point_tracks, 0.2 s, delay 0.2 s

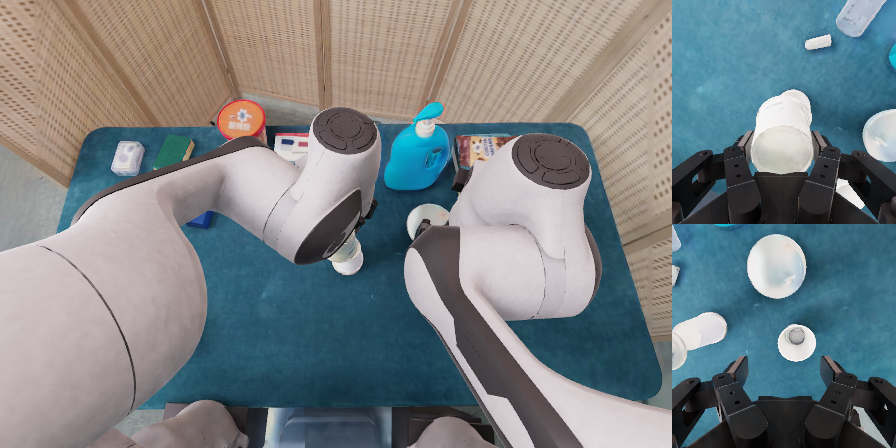R 198 55 640, 0 35 94, 95 30 -11, 72. L 9 21 687, 0 37 93, 83 -51 21, 56. Camera 849, 0 -37 -93
0: (471.6, 232.6, 0.528)
1: (422.5, 246.9, 0.645)
2: (473.7, 262.9, 0.635)
10: (341.9, 209.1, 0.576)
11: (357.0, 224.8, 0.695)
12: (324.0, 245.3, 0.679)

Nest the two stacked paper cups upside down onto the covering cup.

0: (488.2, 242.7, 0.515)
1: (434.8, 257.8, 0.631)
2: (487.7, 270.7, 0.623)
10: (351.0, 211.2, 0.597)
11: (363.7, 225.2, 0.717)
12: (332.8, 246.3, 0.701)
